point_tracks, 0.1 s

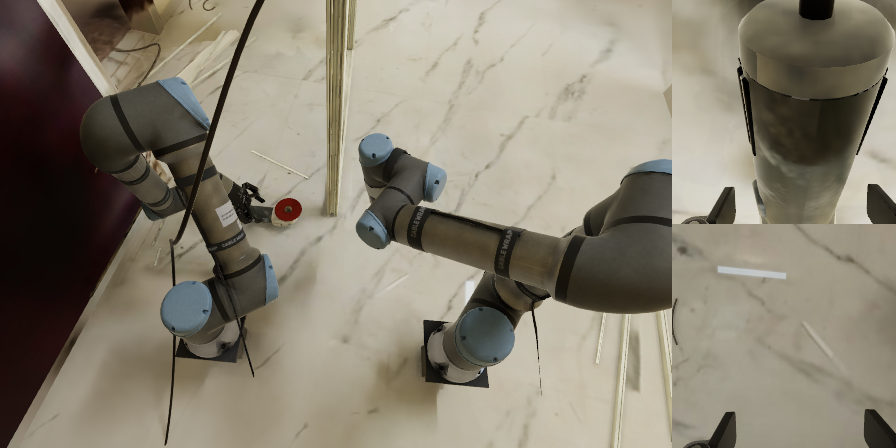R 149 -9 1020, 21 50 84, -9 87 -49, 87. L -280 -45 1339, 59 44 68, 9 -87 48, 88. Camera 1203, 2 -48 -87
0: (383.9, 197.7, 0.919)
1: (388.3, 205.3, 1.046)
2: (387.8, 237.5, 0.994)
10: (236.8, 196.5, 1.257)
11: (264.4, 200.1, 1.365)
12: (258.8, 224.5, 1.313)

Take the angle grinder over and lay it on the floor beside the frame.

0: (383.9, 197.8, 0.919)
1: (388.4, 205.3, 1.047)
2: (387.8, 237.7, 0.994)
10: (223.4, 184.9, 1.198)
11: (253.3, 189.7, 1.305)
12: (247.1, 214.8, 1.254)
